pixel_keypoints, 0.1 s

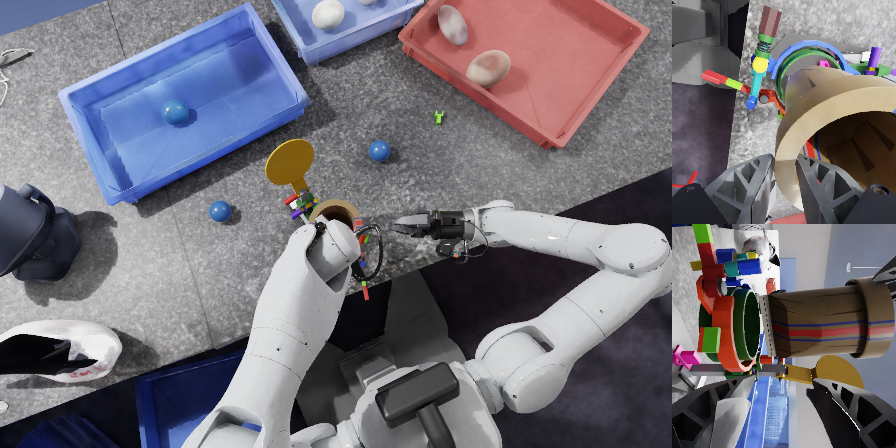R 145 -2 1060, -100 1 3, -3 -28 -96, 44. L 28 45 927, 18 -1 98, -57 -82 10, 14. Camera 1257, 0 -24 -97

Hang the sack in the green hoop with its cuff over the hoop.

R608498500558503497560494503 L501539509510528507515540508
